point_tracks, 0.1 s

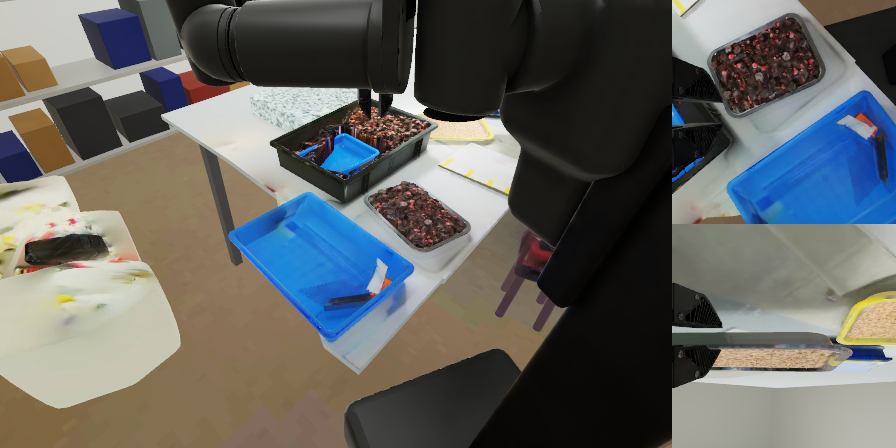R 689 -305 1202, 2 -42 91, 1 -91 -42, 16. L 80 -233 769, 6 74 67, -99 12 -4, 21. Camera 657, 0 -74 -67
0: (570.5, 136.7, 1.093)
1: (548.7, 134.7, 1.209)
2: (551.5, 123.5, 1.194)
10: (375.5, 49.5, 0.688)
11: (365.1, 111.8, 0.768)
12: (384.7, 109.7, 0.770)

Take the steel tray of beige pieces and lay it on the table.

0: (571.6, 136.7, 1.092)
1: (550.6, 131.9, 1.205)
2: (552.3, 125.6, 1.197)
10: (375.6, 49.5, 0.688)
11: (365.0, 111.9, 0.768)
12: (385.1, 109.7, 0.770)
